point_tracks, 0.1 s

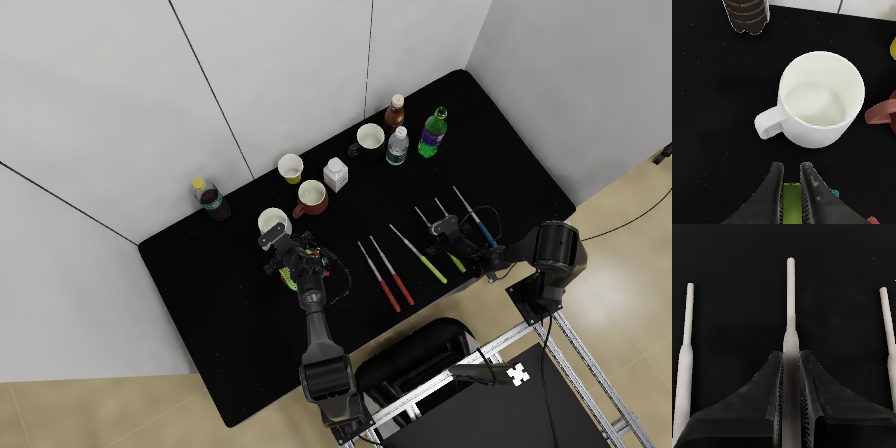R 285 17 1369, -40 -39 83, 84 -52 16, 8. L -146 58 1240, -37 -19 91, 75 -63 18, 9. Camera 1362, -1 -29 -96
0: (459.1, 247.4, 1.269)
1: (429.8, 232.4, 1.367)
2: (437.6, 227.2, 1.371)
10: (294.0, 257.2, 1.131)
11: (285.1, 242.4, 1.243)
12: (276.6, 249.4, 1.238)

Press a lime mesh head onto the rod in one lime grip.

0: (466.4, 243.8, 1.248)
1: (432.5, 231.7, 1.340)
2: (437.0, 226.7, 1.344)
10: (299.6, 254.4, 1.120)
11: (291.2, 231.0, 1.223)
12: (284.0, 233.7, 1.219)
